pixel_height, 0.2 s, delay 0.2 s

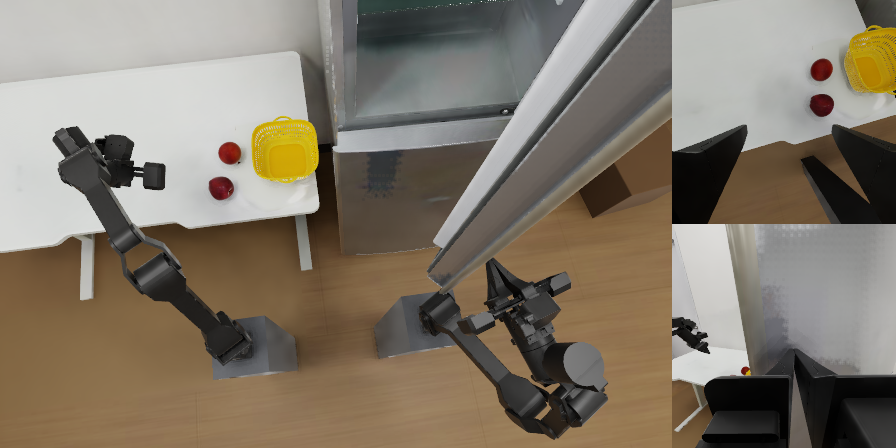R 261 701 168, -42 -5 91, 91 2 42, 0. L -482 960 460, 9 88 46, 99 -4 -13, 86. Camera 1224, 0 95 32, 100 0 0

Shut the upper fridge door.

R477254520498502498500 L141173264500500500500
